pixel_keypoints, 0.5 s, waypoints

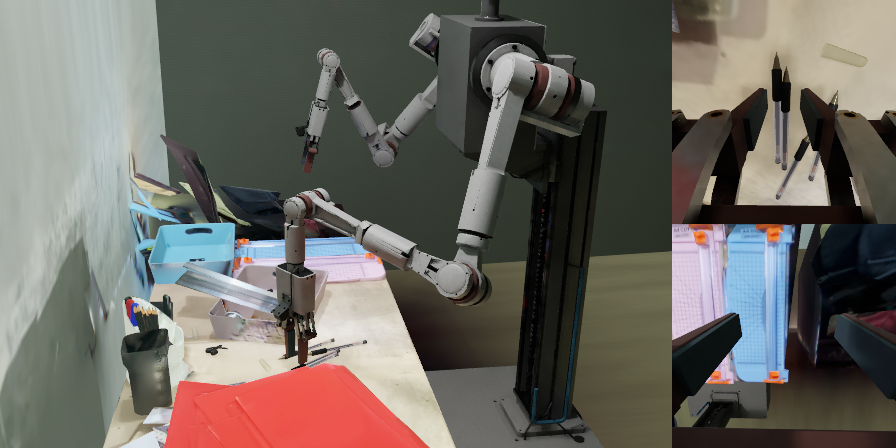R -89 -162 2279, -24 92 30, -11 -34 94, 78. L -82 269 1630, 0 94 34, -68 -25 69, 31. Base. Camera 857, 0 -94 -34

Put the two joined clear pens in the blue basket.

L461634503453704505471720502 B500500500
